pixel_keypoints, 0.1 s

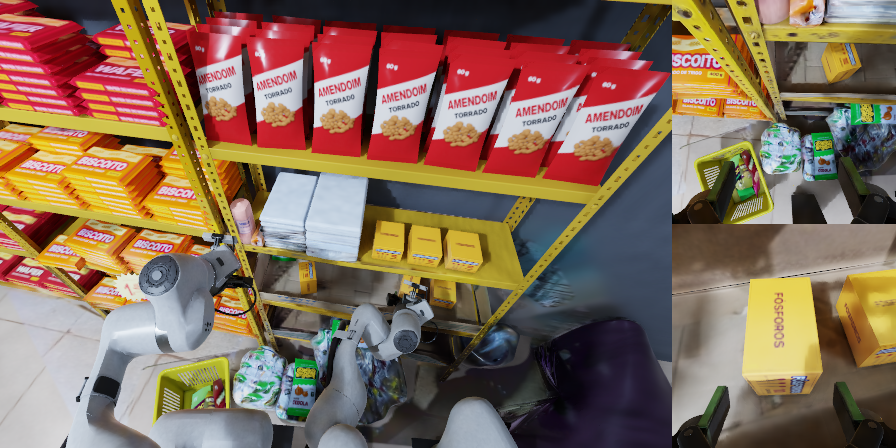R 282 291 1185, 24 -13 96, 94 26 -20, 91. L -295 160 838, 1 21 98, 100 8 -3, 90. Camera 1146, 3 -66 -75

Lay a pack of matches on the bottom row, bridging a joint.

R570626513558601512584614512 L378583500
